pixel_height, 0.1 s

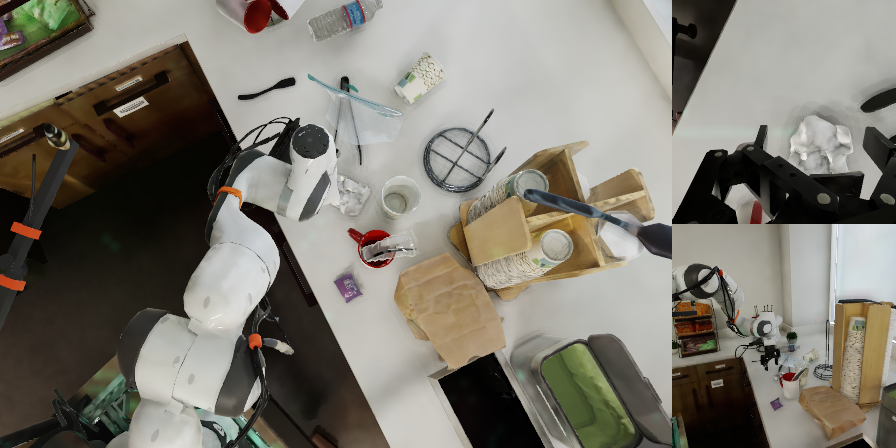R -51 1384 296, 1 100 -1, 52 0 85, 88. Camera 1460, -1 99 14, 100 1 0

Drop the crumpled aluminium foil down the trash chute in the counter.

R330182073501500502500
